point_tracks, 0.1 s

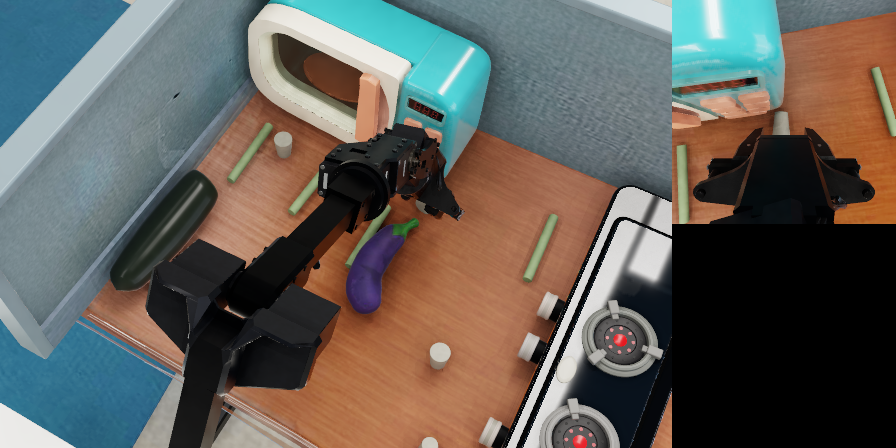R 87 -30 944, 27 17 95, 77 55 -32, 38. Camera 857, 0 -49 -87
0: (398.9, 166.8, 0.830)
1: (400.9, 178.5, 0.953)
2: (447.5, 210.1, 0.935)

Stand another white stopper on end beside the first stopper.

0: (400.3, 167.7, 0.833)
1: (402.4, 177.5, 0.956)
2: (449.5, 209.0, 0.938)
